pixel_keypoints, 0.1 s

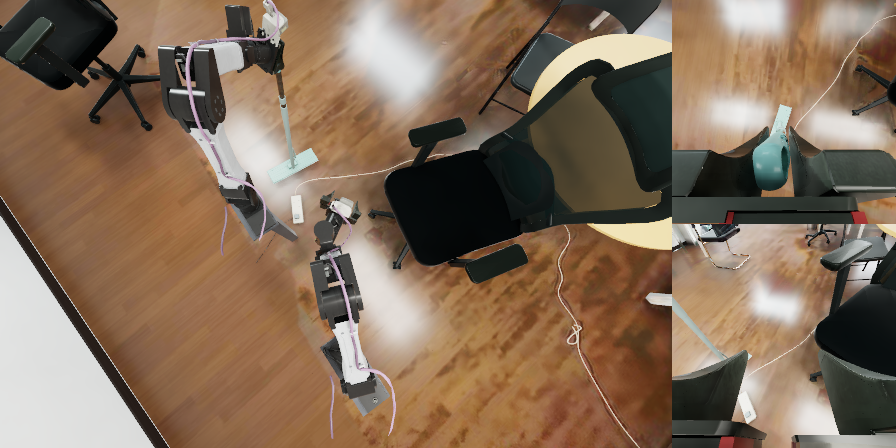R 32 -92 886, 41 -87 28, 91 42 1, 86. L -193 -548 846, 48 -51 72, 75 66 -3, 24. Camera 1743, 1 -17 -99

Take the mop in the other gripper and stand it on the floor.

R495505500494451500523472500 L421265519447266517443260516
